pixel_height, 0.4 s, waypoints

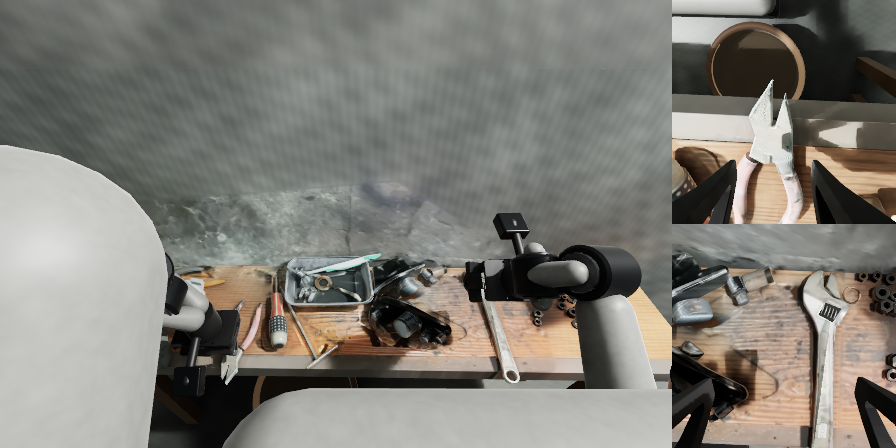R 283 516 353, -2 85 53, 100 1 3, 89. L -221 615 270, 6 100 0, -100 6 0, 47. Base. Camera 671, -1 71 70, 100 1 0

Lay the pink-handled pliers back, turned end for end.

R491282155 L229365014498499500501 B500500500
